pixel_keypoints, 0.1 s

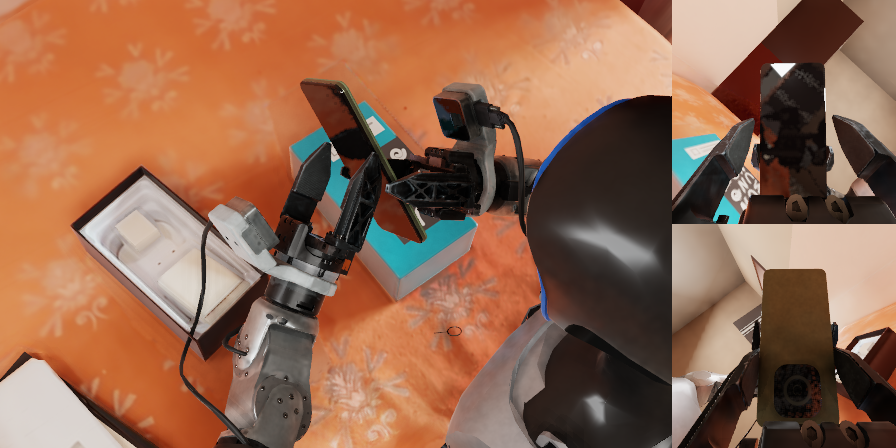R 32 -38 704, -87 -2 -49, -47 -20 86, 73. L 9 -53 688, 36 -93 -1, 47 19 -86, 81. Camera 786, 0 -45 -89

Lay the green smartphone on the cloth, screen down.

R646443500553441525522427476 L452631494534444492474420498
